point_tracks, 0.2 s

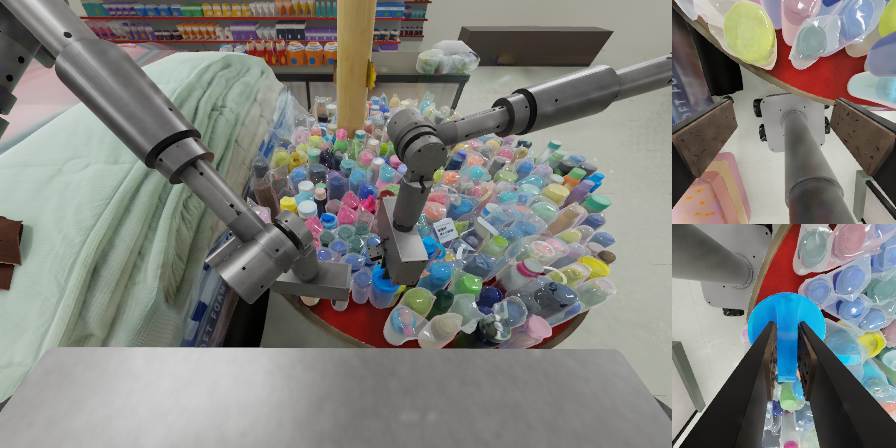R 118 107 522, 0 66 75, -7 -75 66, 13. L -46 166 522, 1 54 84, 99 10 -8, 78. Base. Head 0 49. Camera 751, 0 -66 -75
0: (398.3, 239.0, 0.431)
1: (389.3, 277.6, 0.511)
2: (386.2, 264.8, 0.532)
10: (309.8, 279.2, 0.421)
11: (336.9, 299.2, 0.518)
12: (294.7, 294.1, 0.526)
base: (0.000, 0.000, 0.000)
head: (0.001, 0.850)

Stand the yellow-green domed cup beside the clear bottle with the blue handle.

0: (396.0, 241.5, 0.438)
1: (386.9, 278.0, 0.519)
2: (384.4, 267.5, 0.537)
10: (309.8, 279.2, 0.421)
11: (336.9, 299.3, 0.518)
12: (294.7, 294.1, 0.526)
head: (0.001, 0.848)
